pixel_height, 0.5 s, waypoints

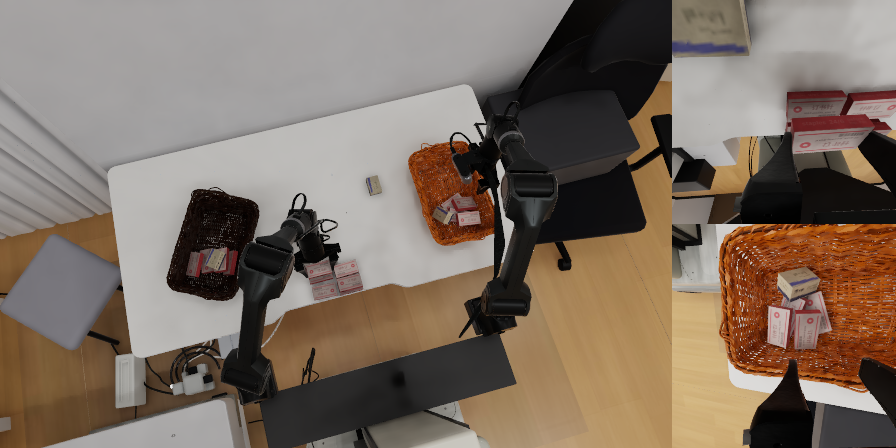R 387 1283 520, -5 97 -25, -30 22 93, 61. L -48 1363 289, 14 92 -37, 96 -4 27, 68. Camera 1428, 0 96 29, 100 0 0

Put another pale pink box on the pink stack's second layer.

R474182144498499503501 L319271065498498499460
